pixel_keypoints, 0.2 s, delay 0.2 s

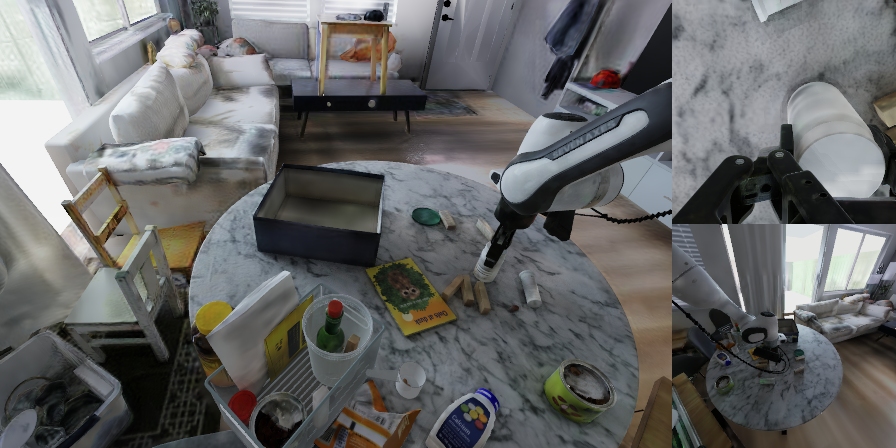R 371 79 768, -5 77 63, -59 49 -64, 51. Camera 591, 5 -78 -63

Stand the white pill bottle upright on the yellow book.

R676486493658542477654552511
